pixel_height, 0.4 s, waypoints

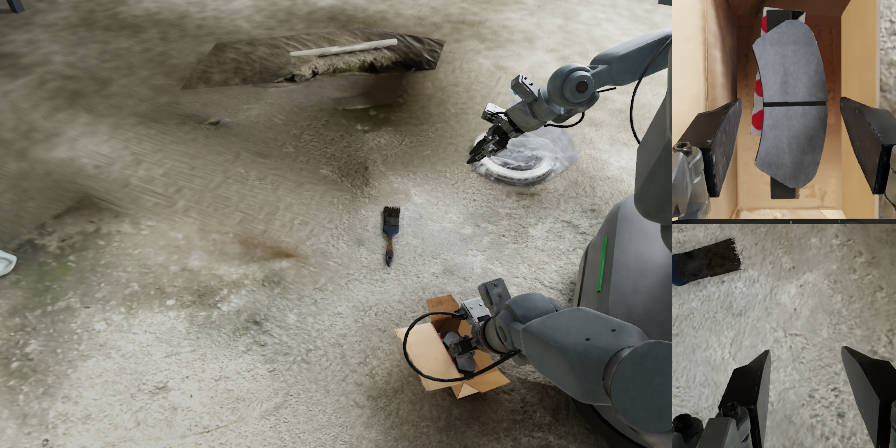R 354 808 1027, -54 82 20, 34 0 94, 40. L 265 932 537, -13 91 38, 94 0 33, 53. Camera 993, 0 72 70, 100 0 0

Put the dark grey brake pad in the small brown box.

R472157185500500500501 L468326146500500500499
